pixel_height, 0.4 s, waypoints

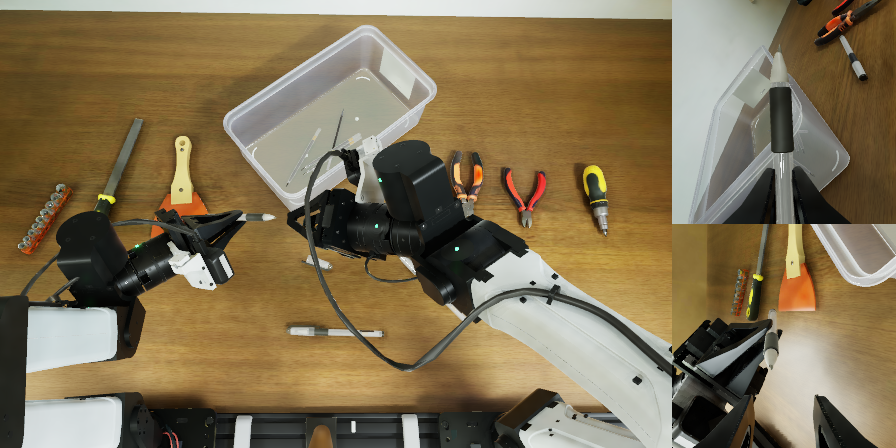R -33 572 220, -80 54 27, 57 82 6, 31. L -131 620 241, 80 17 57, 29 72 -63, 9. Camera 747, 1 93 36, 100 -1 0

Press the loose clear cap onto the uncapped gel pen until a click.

R320247111553450469501 L218208141506496502491
